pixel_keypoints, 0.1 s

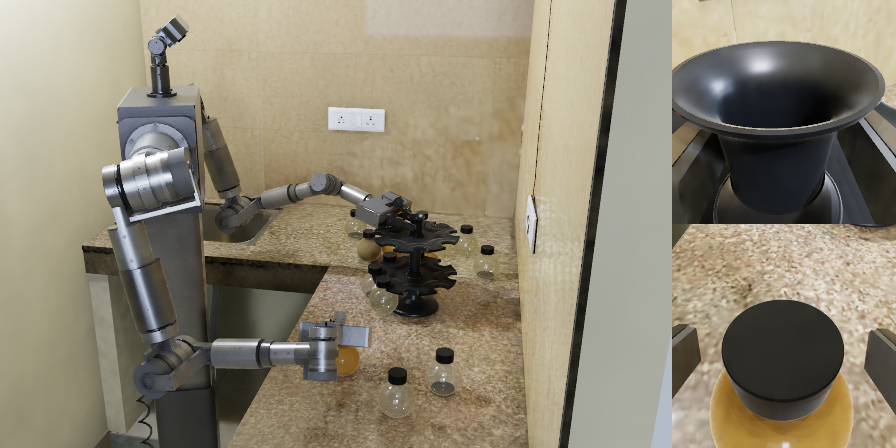R 16 265 1704, 14 18 97, 99 6 -15, 63. L 221 2 1990, 74 38 -56, -67 27 -70, 38. Camera 933, 0 -94 -34

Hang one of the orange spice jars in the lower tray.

R500664501491664501522667501 L546477500574504501585498499
